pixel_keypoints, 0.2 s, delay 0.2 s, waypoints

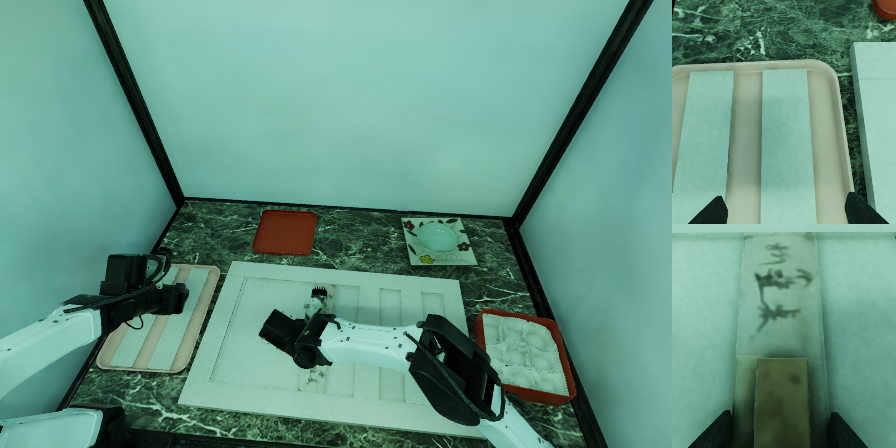R -44 261 842, 6 7 100, 99 9 -7, 56. L -403 170 835, 4 7 100, 100 7 -5, 72. Camera 817, 1 -70 -72

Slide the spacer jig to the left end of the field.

R475665466465645472498651470 L307614500354605500320601500
